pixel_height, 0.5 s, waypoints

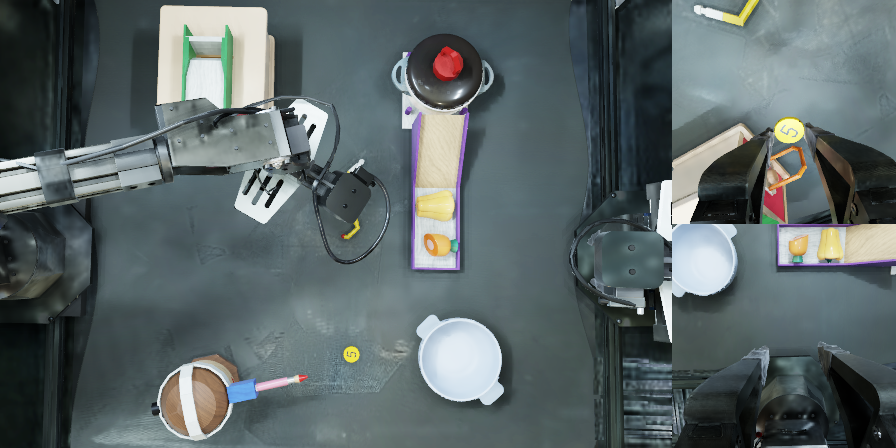R 297 601 -4, -34 94 0, 0 1 100, 36. L -71 733 120, -4 100 0, -49 -1 -87, 24. Camera 854, 1 100 6, 100 -1 0

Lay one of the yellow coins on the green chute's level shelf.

R600262253500500500499 L217072194502457499476
